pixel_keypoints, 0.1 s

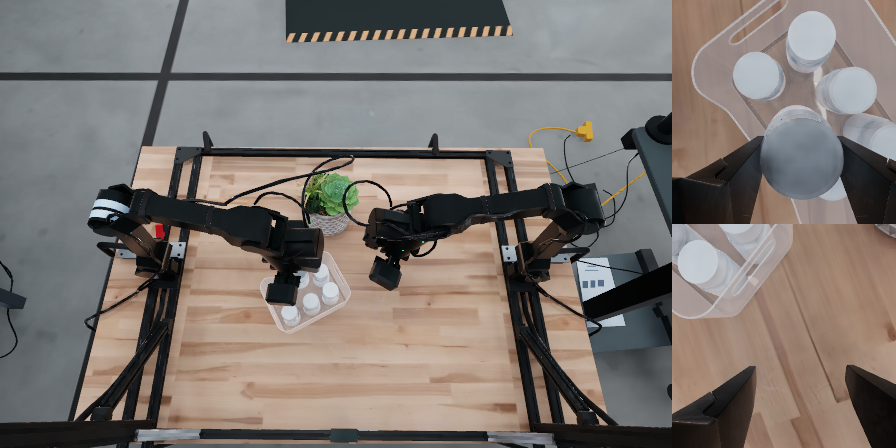R 105 83 963, -37 41 84, 36 -77 53, 47. L -87 111 947, 25 43 87, -13 90 -41, 37. Camera 1046, 1 -42 -91

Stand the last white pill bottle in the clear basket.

R571524500540568502549538498 L444546512461589513464561508
